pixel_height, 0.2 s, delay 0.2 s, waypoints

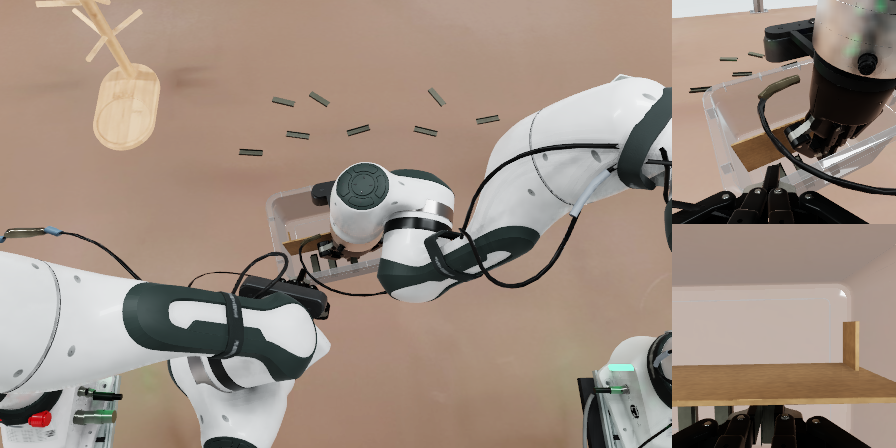R 18 1006 324, -1 100 5, 98 0 22, 16. L -71 904 250, 18 61 77, 97 0 -23, 1. Camera 1037, -1 93 36, 100 1 0

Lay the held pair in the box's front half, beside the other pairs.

R350254025500500500485 L302278127500500501499
